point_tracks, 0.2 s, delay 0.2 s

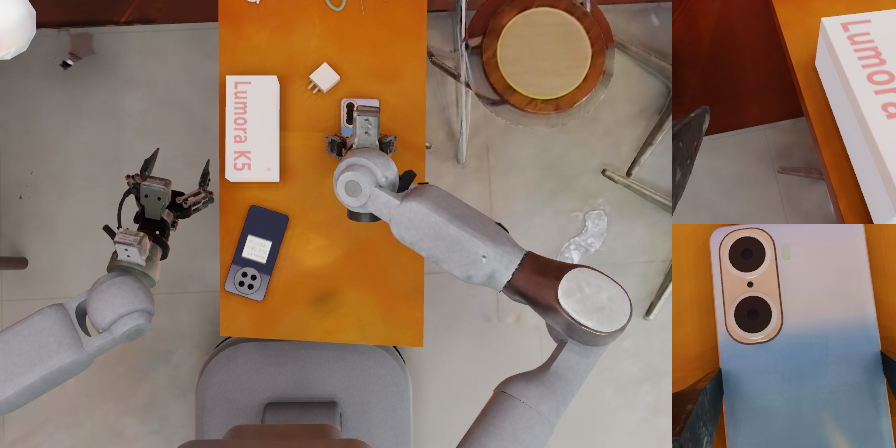R 46 -169 1252, 0 -35 94, 100 0 0, 73. L -263 -117 1126, 18 -82 54, 98 21 -1, 88. Camera 1254, 0 -6 -100
0: (362.3, 151.1, 1.140)
1: (335.4, 135.5, 1.252)
2: (384.3, 135.6, 1.253)
10: (160.7, 212.6, 1.061)
11: (213.9, 162.3, 1.126)
12: (152.6, 149.5, 1.127)

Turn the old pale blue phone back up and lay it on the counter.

0: (362.5, 151.6, 1.147)
1: (346.6, 136.2, 1.260)
2: (373.8, 136.2, 1.260)
10: (160.7, 212.6, 1.061)
11: (213.8, 162.3, 1.126)
12: (152.6, 149.5, 1.127)
